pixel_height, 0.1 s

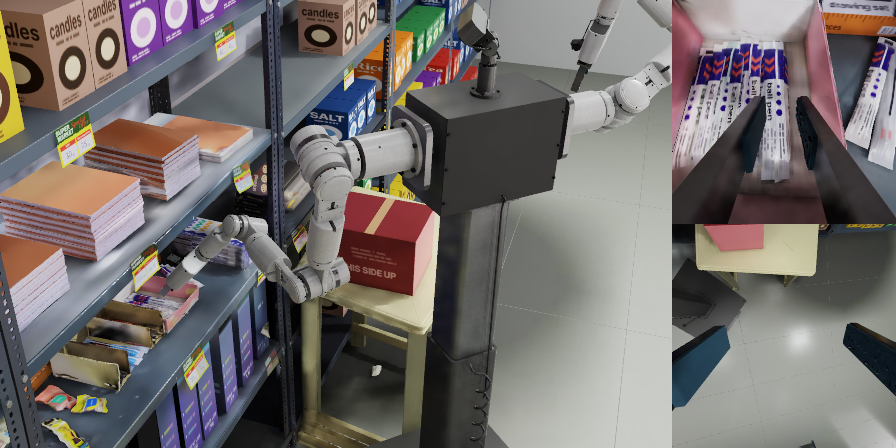R 668 804 2178, -13 96 25, 45 -16 88, 94. L -457 1291 1872, -62 75 23, 36 1 93, 24. Base. Head 54 46. Camera 1348, 0 50 86, 100 0 0

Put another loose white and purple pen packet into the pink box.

R580078544 L167284069501503501501 B500500500 E500500
